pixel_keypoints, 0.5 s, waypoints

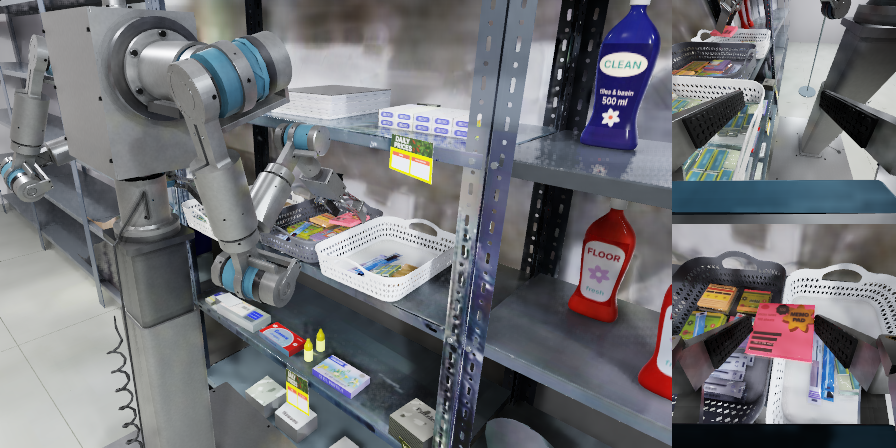R 39 -21 1239, 40 45 80, 82 21 -53, 78. L -419 -46 1303, 69 63 -36, -63 27 -73, 93. Camera 551, 1 -93 -37

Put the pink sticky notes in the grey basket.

R474457568485484558507495559 L331439499337483502369470497
